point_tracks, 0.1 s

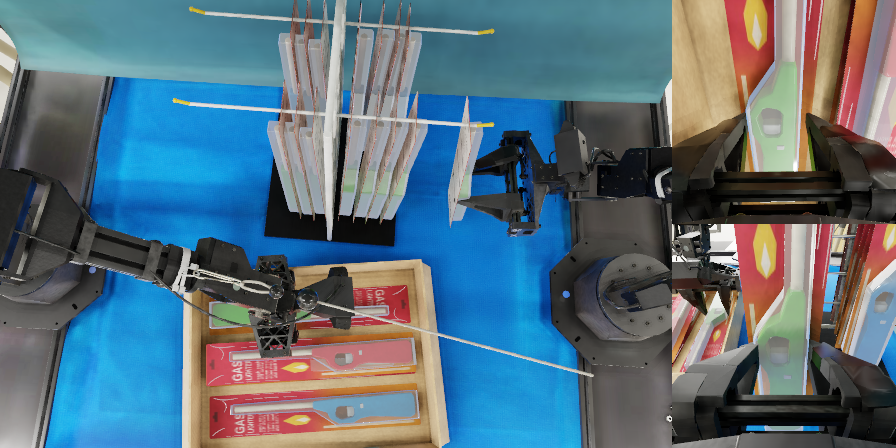R 190 -56 806, -99 4 14, 0 -96 28, 36. L -95 144 890, 0 27 96, 7 96 -27, 49. Camera 916, 1 -27 -96
0: (547.5, 182.9, 0.789)
1: (464.7, 204.4, 0.798)
2: (462.4, 169.3, 0.814)
10: (270.2, 301.9, 0.774)
11: (279.2, 332.6, 0.880)
12: (277.7, 290.3, 0.899)

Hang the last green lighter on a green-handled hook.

0: (538.4, 184.1, 0.791)
1: (455.2, 192.2, 0.804)
2: (454.7, 179.5, 0.809)
10: (270.2, 301.8, 0.774)
11: (278.8, 319.9, 0.886)
12: (278.1, 302.5, 0.893)
